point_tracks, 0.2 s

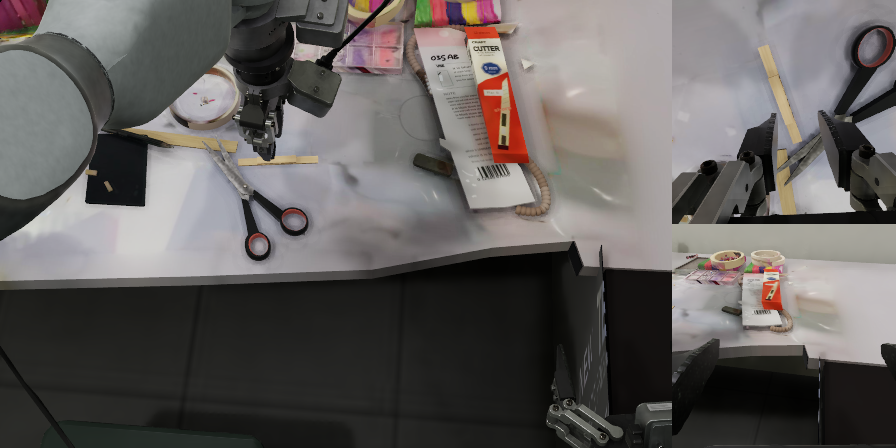R 250 107 870, -5 -74 68, 100 -5 1, 100. L -72 -88 1067, 0 45 89, -22 87 -44, 26. Camera 972, 0 -45 -90
0: (650.6, 464.6, 0.788)
1: (548.1, 347.1, 0.869)
2: (682.0, 340.0, 0.870)
10: (262.4, 79.8, 0.960)
11: (264.9, 161.1, 1.057)
12: (275.3, 126.0, 1.077)

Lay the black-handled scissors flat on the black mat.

10: (255.2, 83.3, 0.954)
11: (253.1, 165.4, 1.051)
12: (272.2, 128.1, 1.072)
